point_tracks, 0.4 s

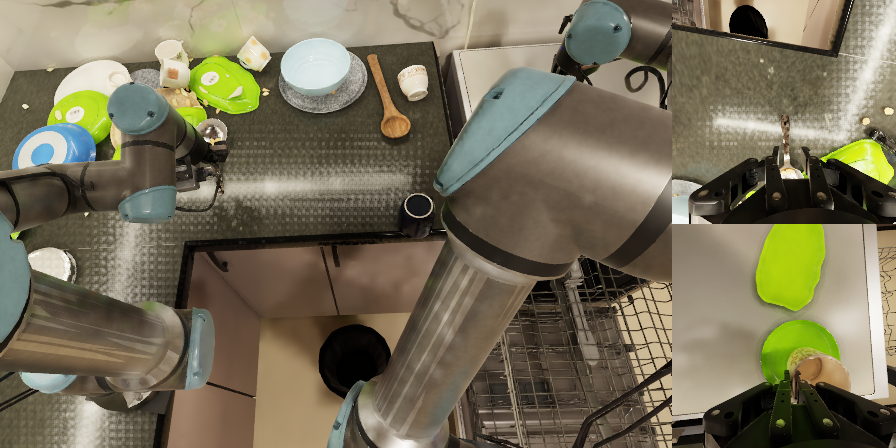R 438 -237 848, 7 46 89, -8 89 -45, 7. L -277 -128 892, 1 11 99, -98 18 -1, 36. Camera 794, -7 -45 -89
0: (577.9, 59.6, 0.741)
1: (550.4, 102.2, 0.854)
2: (552.6, 112.4, 0.841)
10: (185.7, 147.7, 0.773)
11: (193.5, 166.7, 0.892)
12: (219.1, 162.0, 0.892)

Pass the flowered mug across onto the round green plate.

0: (572.1, 70.5, 0.765)
1: (547.7, 110.7, 0.877)
2: (549.1, 118.2, 0.868)
10: (192.7, 154.2, 0.806)
11: (199.7, 171.9, 0.925)
12: (224.3, 167.5, 0.925)
